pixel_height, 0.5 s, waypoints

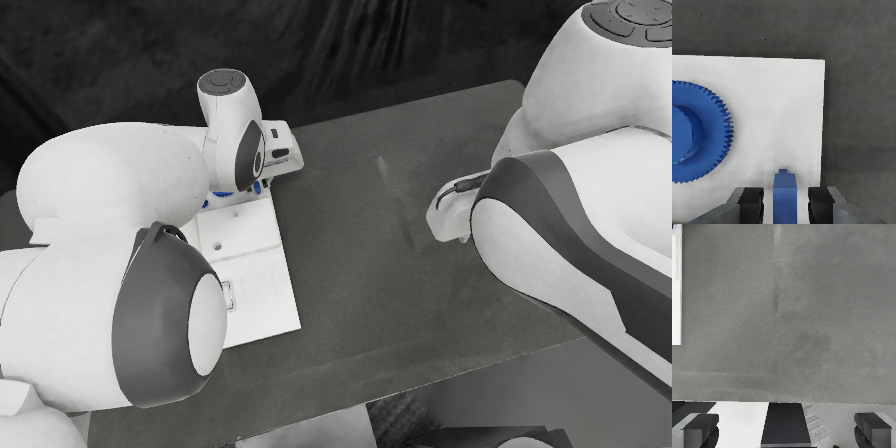R 198 474 228, 2 100 -3, 96 -1 29, 77. L -166 757 451, 1 100 -2, 96 0 29, 24. Camera 790, -1 90 43, 100 1 0

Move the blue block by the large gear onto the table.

R501222316500500500501 L256184033502499501485
